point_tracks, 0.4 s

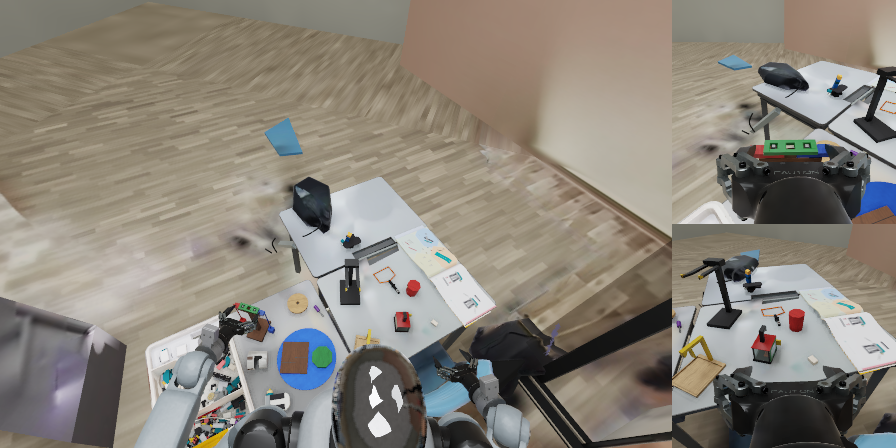R 385 451 1077, -20 -25 95, 97 -17 17, 101. L -325 312 1127, 24 -32 91, 96 23 -17, 97. Camera 1292, 1 -64 -77
0: (466.9, 377.8, 0.963)
1: (430.2, 357.0, 1.067)
2: (461.8, 348.8, 1.087)
10: (228.9, 330.1, 1.017)
11: (261.9, 313.7, 1.116)
12: (233.0, 304.8, 1.137)

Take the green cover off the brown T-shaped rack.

10: (230.0, 329.4, 1.023)
11: (257.6, 311.7, 1.127)
12: (238.9, 306.0, 1.140)
